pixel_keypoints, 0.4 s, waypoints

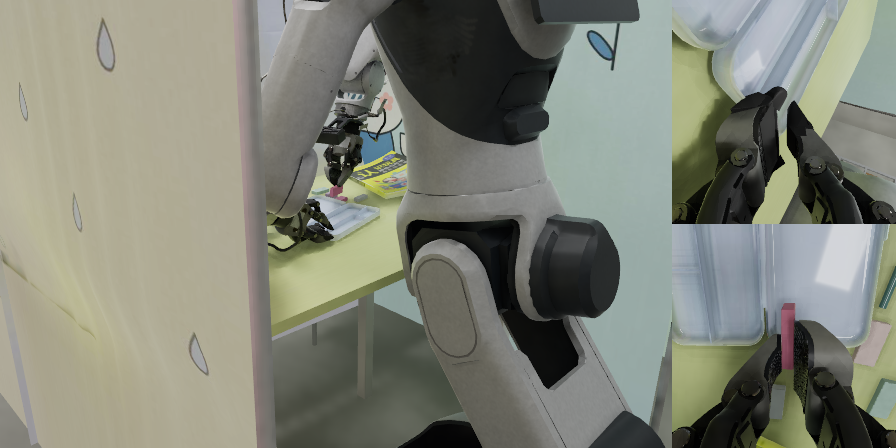R 3 -93 1465, -19 98 1, -85 -18 49, 7. L -17 9 1302, 69 27 66, 42 -90 -7, 0. Camera 484, 0 -94 -35

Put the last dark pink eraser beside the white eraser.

R520355540514429542505428539 L447482499494500499488518499
